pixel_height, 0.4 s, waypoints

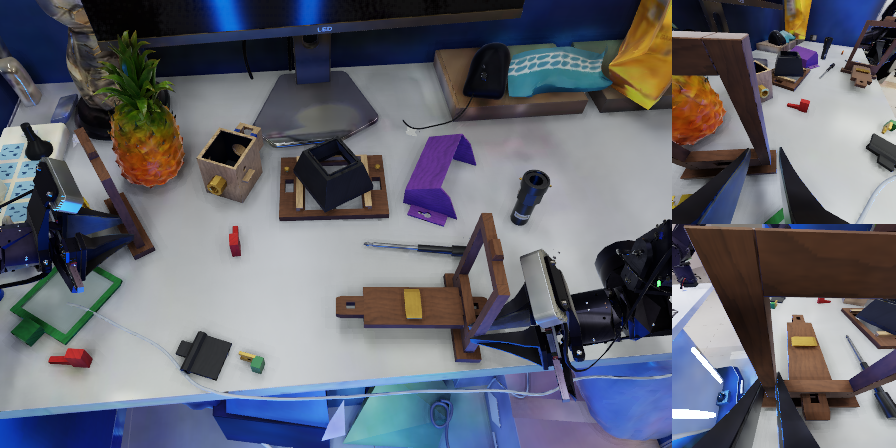R 166 555 264, -94 33 1, 0 0 100, 12. L -282 549 409, 78 37 51, 55 0 -84, 31. Camera 607, 0 80 61, 100 0 0

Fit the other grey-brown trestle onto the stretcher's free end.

R481334052500500500488 L128227053500498502495
